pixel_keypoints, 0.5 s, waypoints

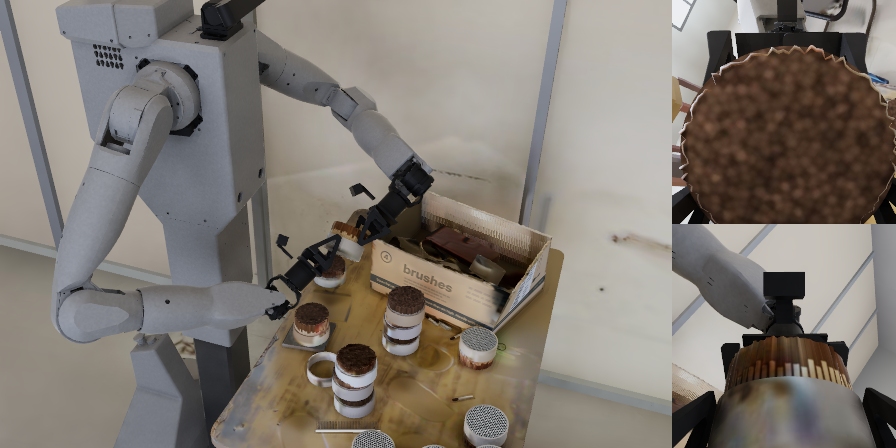R -4 39 1829, 69 -71 15, 15 -7 -99, 90. L 54 42 1839, -68 72 -15, -15 7 99, 89. Camera 1403, 0 -83 -56

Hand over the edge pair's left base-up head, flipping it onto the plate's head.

R446582485479533486487531489 L555479501520533500526533510
